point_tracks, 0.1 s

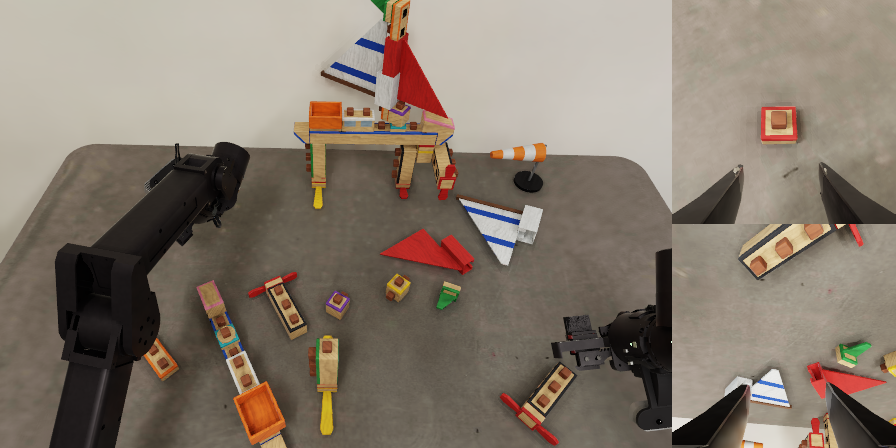R 329 145 581, -3 20 98, -99 9 -5, 44. L -298 -9 857, -61 20 77, 48 -68 56, 45. Camera 716, 1 -65 -76
0: (654.7, 339.6, 0.464)
1: (611.5, 332.4, 0.583)
2: (563.8, 337.5, 0.580)
10: (204.9, 204.5, 0.764)
11: (192.2, 207.8, 0.875)
12: (169.4, 230.8, 0.838)

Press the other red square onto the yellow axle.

0: (654.9, 339.7, 0.464)
1: (611.9, 332.4, 0.583)
2: (563.7, 337.6, 0.580)
10: (201.9, 205.7, 0.774)
11: (188.2, 208.8, 0.883)
12: (165.5, 231.5, 0.845)
